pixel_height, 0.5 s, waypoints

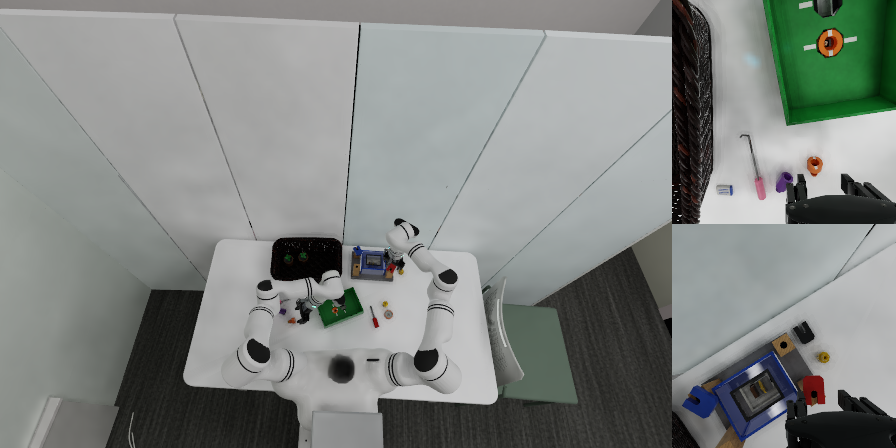R 252 1327 585, 8 99 11, 83 0 -56, 39. L -127 1386 393, -40 91 -7, 21 2 -98, 41. Camera 1462, 1 86 50, 100 -1 0

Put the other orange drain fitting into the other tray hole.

R393264136500500500501 L297319020496501510501
